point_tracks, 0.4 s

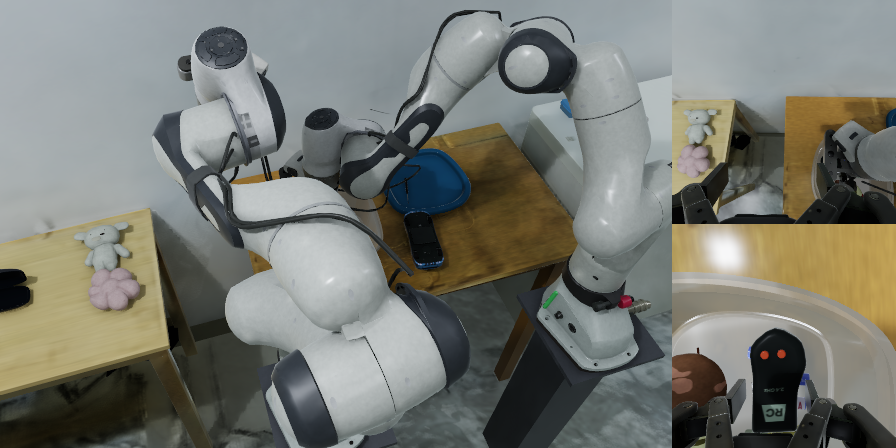R -37 13 1465, -3 64 77, -20 -76 62, 62. L -208 -164 1118, -15 19 97, 95 -25 19, 87. Camera 1164, 0 -64 -77
0: (321.5, 196.9, 1.372)
1: (324.2, 242.3, 1.439)
2: (317.9, 217.0, 1.490)
10: (223.6, 113.4, 1.001)
11: (253.5, 130.8, 1.128)
12: (197.6, 143.2, 1.107)

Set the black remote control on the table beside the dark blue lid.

0: (321.2, 196.4, 1.372)
1: (322.2, 235.5, 1.452)
2: (319.1, 222.4, 1.478)
10: (223.6, 113.4, 1.001)
11: (253.6, 130.8, 1.128)
12: (197.4, 143.3, 1.107)
